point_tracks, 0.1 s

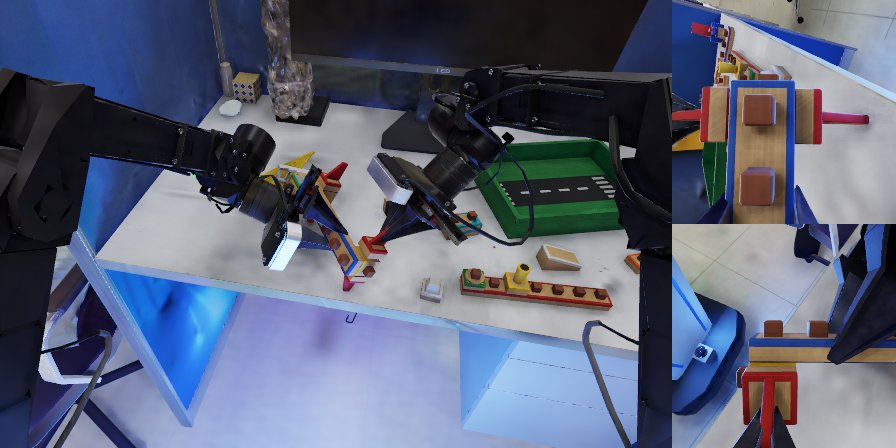R 71 16 592, -66 68 31, -40 -67 63, 5. L 0 19 629, 88 44 18, -47 73 49, 31. Camera 536, 3 -71 -71
0: (449.1, 174.6, 0.556)
1: (390.1, 241.6, 0.584)
2: (381.6, 229.3, 0.600)
10: (263.4, 200.8, 0.607)
11: (328.1, 248.9, 0.642)
12: (344.1, 224.5, 0.616)

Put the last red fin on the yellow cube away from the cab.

0: (448.8, 175.8, 0.555)
1: (390.4, 242.7, 0.586)
2: (383.6, 233.1, 0.599)
10: (263.3, 200.9, 0.607)
11: (332.7, 241.8, 0.634)
12: (339.0, 232.3, 0.624)
